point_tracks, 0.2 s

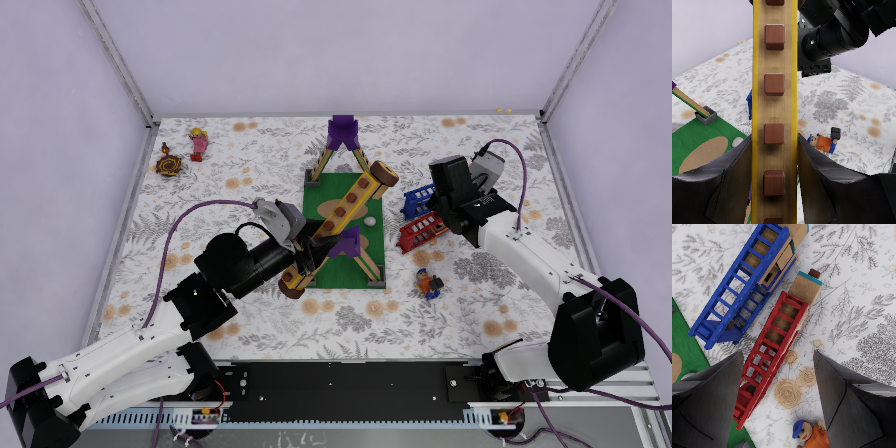R 256 -41 945, 30 -28 91, 85 51 -12, 55. L -9 11 755, 81 -53 25, 58 68 -44, 31. Camera 944, -1 -51 -86
0: (449.3, 220.5, 0.836)
1: (437.8, 196.7, 0.949)
2: (467.9, 214.1, 0.940)
10: (272.7, 268.3, 0.725)
11: (339.2, 240.2, 0.744)
12: (322.3, 220.1, 0.766)

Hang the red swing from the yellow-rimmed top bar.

0: (437.6, 219.1, 0.864)
1: (441.0, 195.7, 0.973)
2: (468.1, 216.0, 0.953)
10: (272.6, 268.1, 0.725)
11: (333.9, 233.8, 0.750)
12: (327.3, 226.0, 0.759)
